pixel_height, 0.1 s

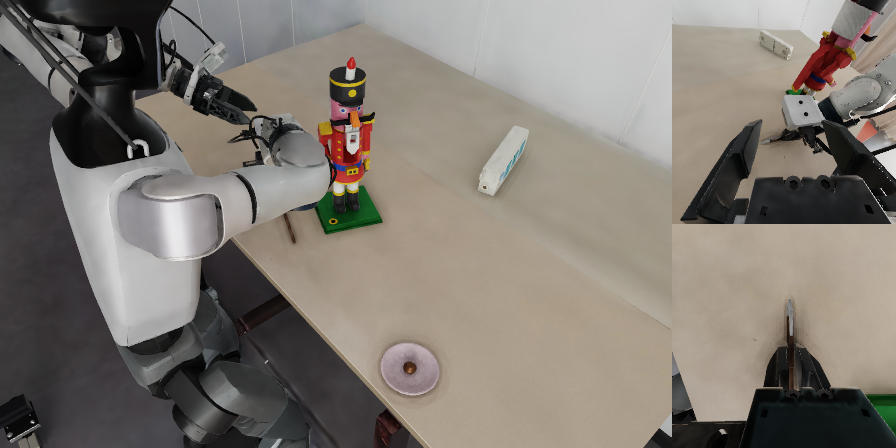R -118 610 766, -15 86 48, 96 0 29, 7. L -158 476 795, 90 43 -10, 0 -23 -97, 68. Camera 624, 0 69 73, 100 0 0

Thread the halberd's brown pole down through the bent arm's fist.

R274179024499500500493 L249114147500500500501
